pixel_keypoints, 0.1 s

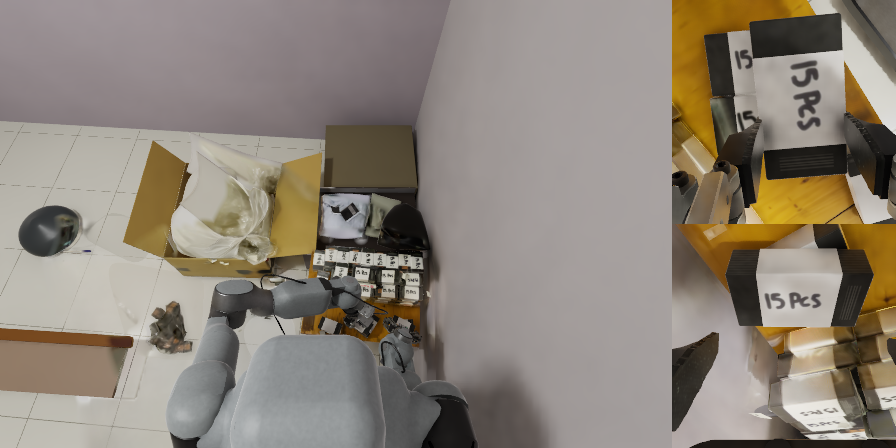R 254 380 1340, 25 -2 97, -88 -43 22, 99. L 80 370 1360, 14 51 85, -60 73 -34, 45. Camera 1469, -1 -43 -90

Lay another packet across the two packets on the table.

R565665500582662499552637501 L518630508517652509525636505
